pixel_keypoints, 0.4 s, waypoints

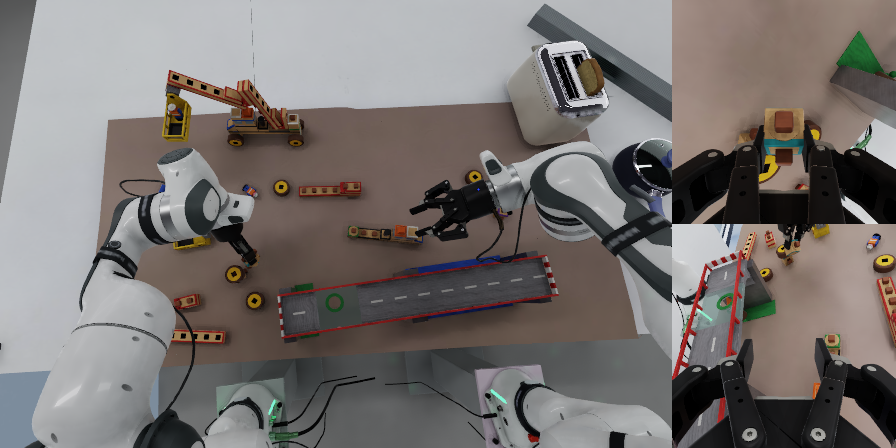R 186 -4 712, -83 35 43, -8 -85 53, 58. L -238 92 845, 21 65 73, 65 47 -60, 32. Camera 934, 1 -23 -97

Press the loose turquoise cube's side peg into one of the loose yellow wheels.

R628457508580509487571465495 L386534471414573489413565468
